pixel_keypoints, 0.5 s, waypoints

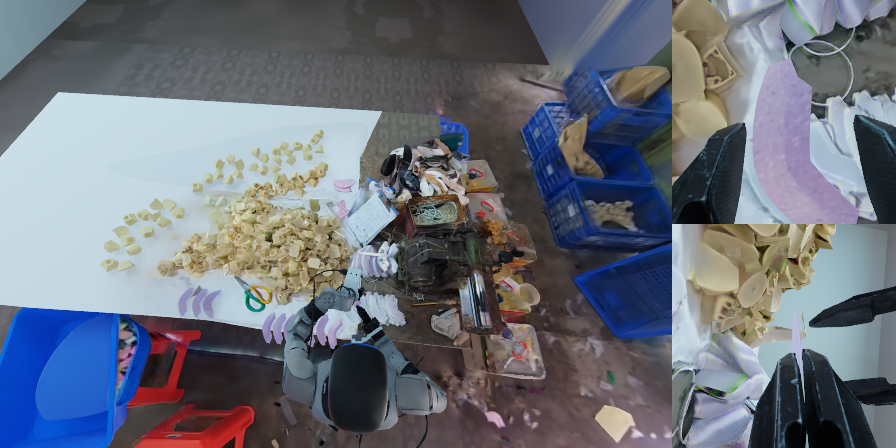R 85 315 984, -56 -71 41, -15 -40 -90, 1. L 73 238 991, 28 -4 96, 94 22 -27, 48. Camera 1109, 0 -46 -89

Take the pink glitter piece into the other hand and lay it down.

R543667499523625494523624504 L509608496527595493508586497
